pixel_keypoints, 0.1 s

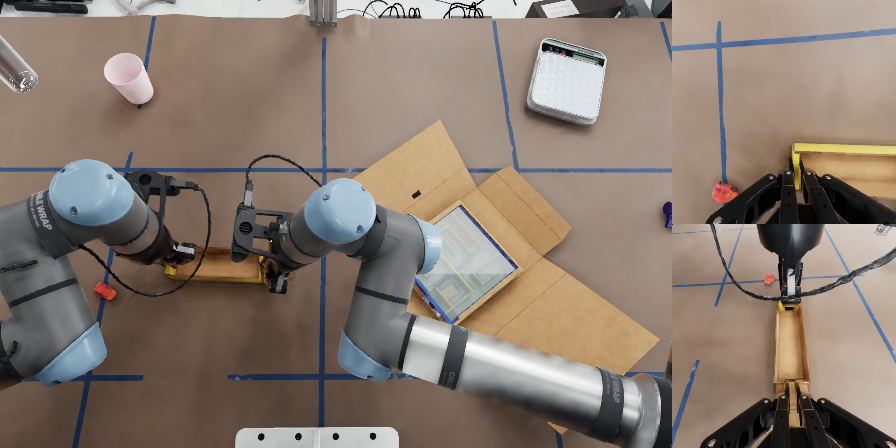R -123 73 779, -43 30 85, 5 -93 35, 11. L -302 69 790, -5 34 94, 100 6 3, 10. Camera 792, 1 -35 -94

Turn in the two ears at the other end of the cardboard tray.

R472527454444577454451533469 L312527500341557500331556500
